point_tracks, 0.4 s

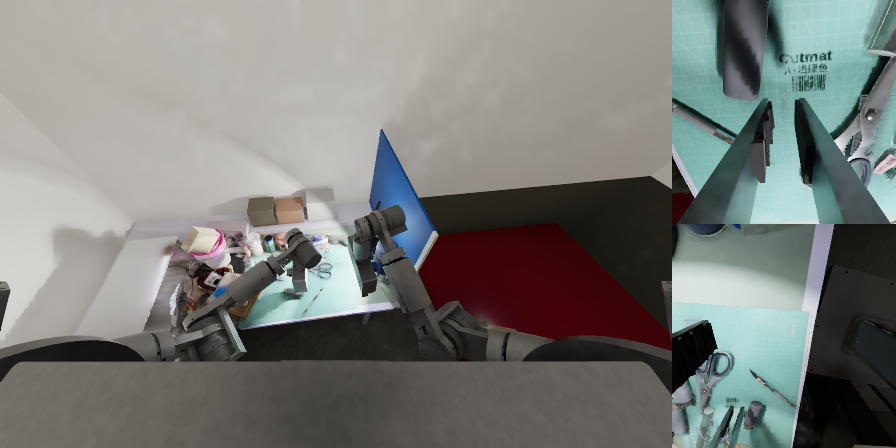R 86 199 805, 7 63 77, 22 75 -63, 96. L -130 231 919, -1 64 77, -9 -76 64, 14. Base. Camera 898, 0 -64 -77
0: (361.1, 263.8, 0.712)
1: (356.0, 266.4, 0.841)
2: (365.5, 296.2, 0.768)
10: (300.5, 266.4, 0.827)
11: (303.8, 277.5, 0.930)
12: (303.8, 285.4, 0.908)
base: (0.000, 0.000, 0.000)

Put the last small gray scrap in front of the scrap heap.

0: (361.1, 263.8, 0.711)
1: (356.0, 266.4, 0.841)
2: (365.4, 296.2, 0.768)
10: (303.5, 267.2, 0.835)
11: (306.4, 277.4, 0.940)
12: (306.5, 286.6, 0.914)
